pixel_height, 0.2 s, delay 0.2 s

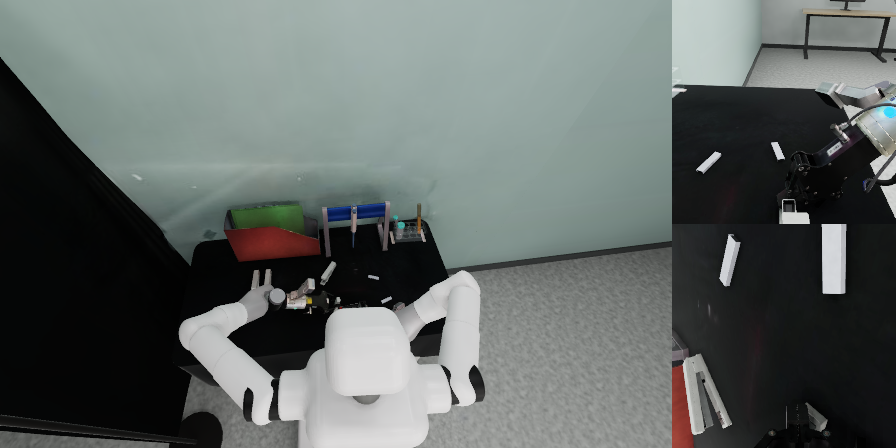R 82 1226 517, -22 68 70, 21 73 -65, 0. L -20 1155 500, 92 36 13, 14 0 -99, 20. Camera 1247, -2 79 62, 100 2 0

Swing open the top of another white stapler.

R361306019499500500500 L333303089502500480480
